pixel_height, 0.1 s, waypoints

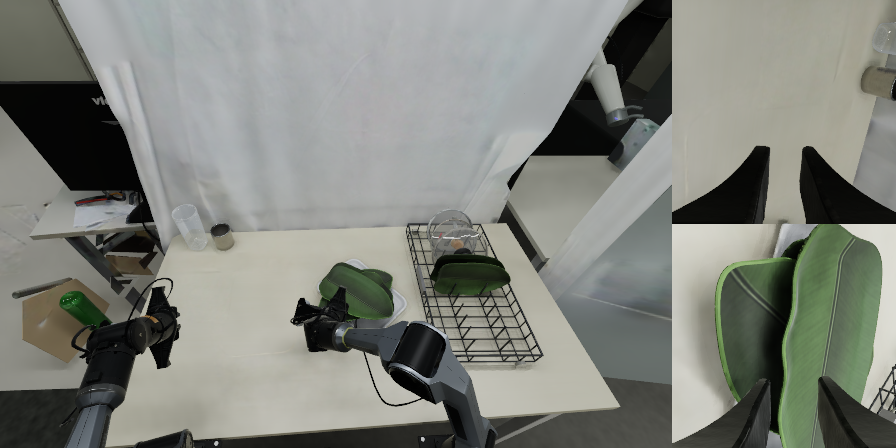R 33 816 445, 26 72 65, 27 -70 66, 28. L -359 676 334, -12 81 57, -16 -58 80, 19. Camera 913, 2 72 70, 100 -3 0

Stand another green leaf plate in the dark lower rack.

R341310092500501499499 L173321238500500500501
